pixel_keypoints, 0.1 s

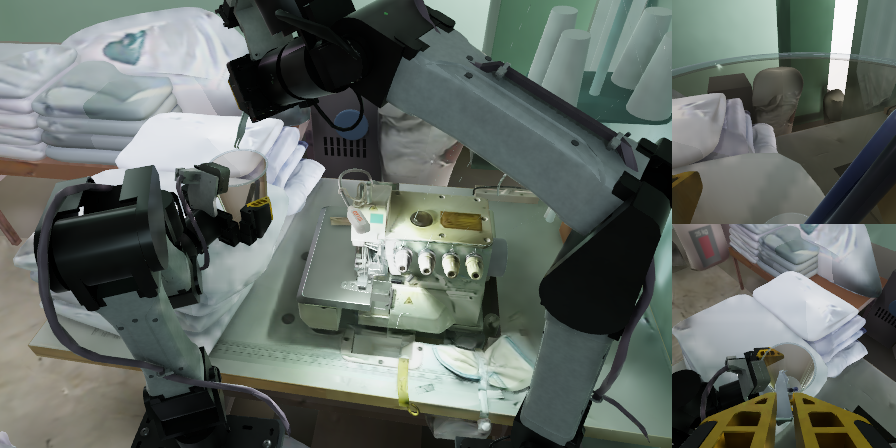R -103 -166 579, -53 -12 84, 78 -45 43, 8. L -163 -52 821, 51 -58 64, 86 33 -39, 94. Camera 699, -5 -73 -68

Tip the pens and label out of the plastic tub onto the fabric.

R462266495410290497423283492 L358520501432472504380446503
